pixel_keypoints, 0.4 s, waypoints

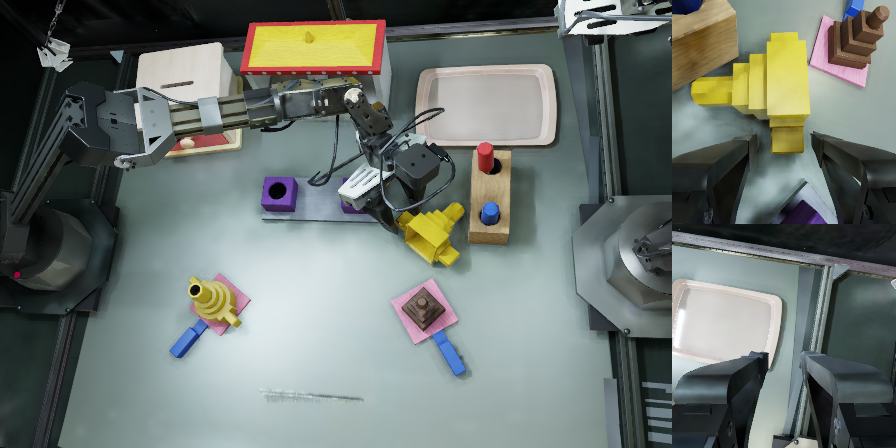R 330 -240 707, 12 -9 99, 98 -15 -14, 22. L 106 -9 874, 41 77 49, -73 60 -33, 44. Camera 854, -18 -34 -92

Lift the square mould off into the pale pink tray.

R801171500743220500782208500 L540397502555509503580476501
